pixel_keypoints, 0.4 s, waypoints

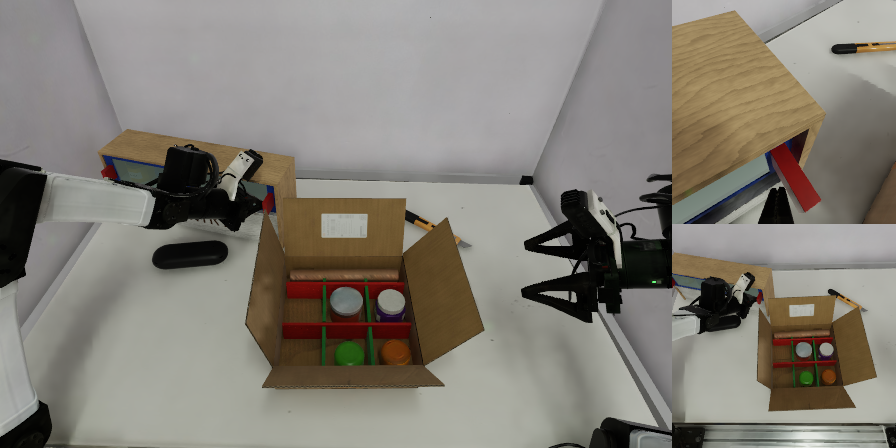R 261 57 546, -86 8 51, -35 63 -70, 85. L -157 -39 846, 62 -1 79, 69 49 -53, 0. Camera 678, 2 -74 -67

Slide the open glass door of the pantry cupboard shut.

R808560500697524502695611497 L362478468418481471412474471
